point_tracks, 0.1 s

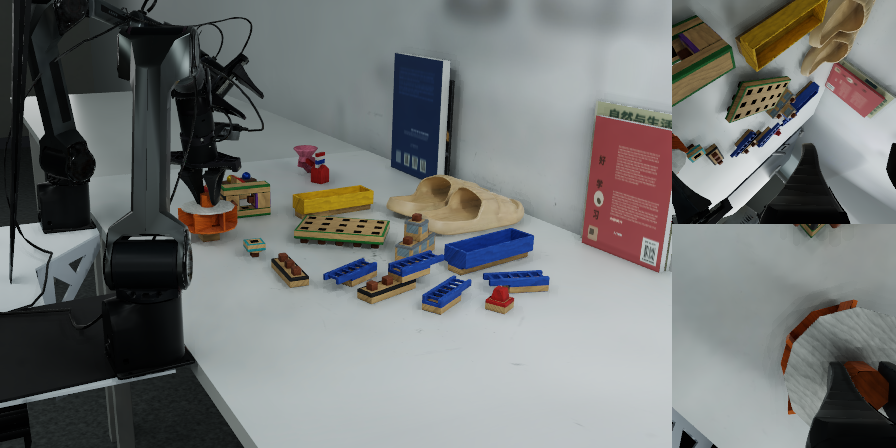R -228 -49 1368, 7 85 52, 95 11 -30, 24. L -172 -238 1515, 78 60 -18, 62 -77 12, 49. Camera 451, 1 -95 -30
0: (197.4, 135.2, 1.305)
1: (197.3, 195.3, 1.374)
2: (219.3, 197.7, 1.361)
10: (203.7, 69.8, 1.537)
11: (260.3, 90.6, 1.519)
12: (238.1, 117.2, 1.511)

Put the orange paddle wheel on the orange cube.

0: (197.4, 135.4, 1.305)
1: (203.4, 195.8, 1.371)
2: (213.5, 196.9, 1.365)
10: (203.8, 69.9, 1.537)
11: (260.5, 90.6, 1.519)
12: (237.9, 117.4, 1.511)
